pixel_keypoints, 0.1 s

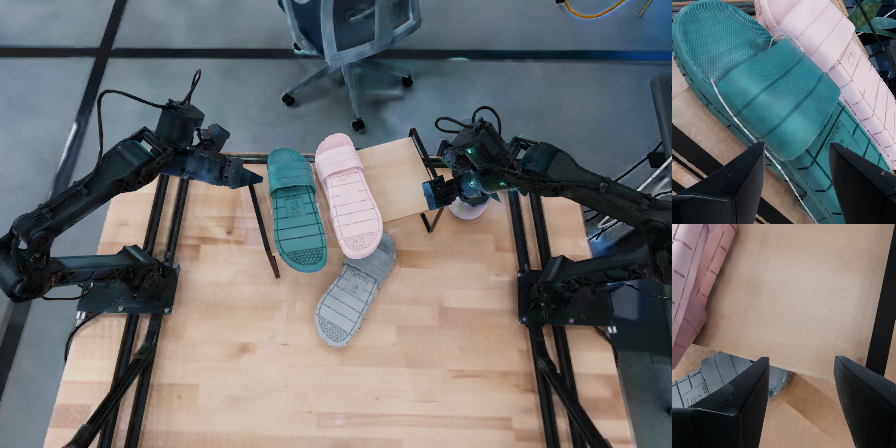R 206 -66 932, -51 12 85, 81 -27 52, 33. L -171 -93 920, 80 14 58, 57 15 -81, 33. Camera 1031, 0 -42 -91

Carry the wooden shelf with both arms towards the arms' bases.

R642400503592431507609425502 L357420496419437501409438495
